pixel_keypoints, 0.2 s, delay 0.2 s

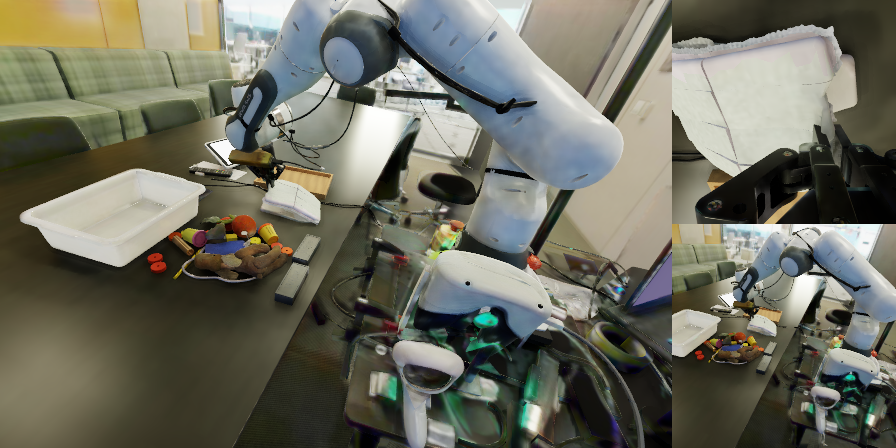R -228 -139 1043, 3 68 73, -97 -15 18, 9. Camera 560, 15 -84 -52

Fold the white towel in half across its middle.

R421414524431454526425454524
